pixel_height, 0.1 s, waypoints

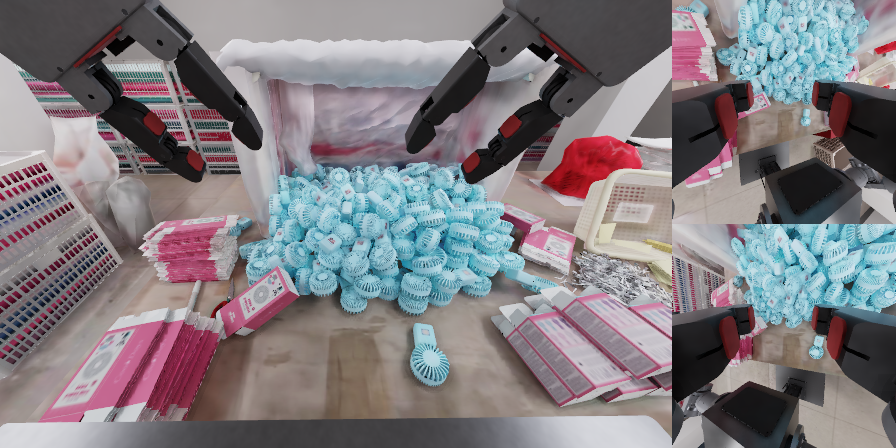R 189 134 392, -41 86 29, 90 43 1, 106. L -192 128 388, 42 85 31, 90 -43 -4, 106. Base. Head 0 35. Camera 555, 0 58 82, 100 0 0

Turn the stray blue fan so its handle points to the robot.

R430168393501500500500 L223153427501500500500 B500500500 E500499
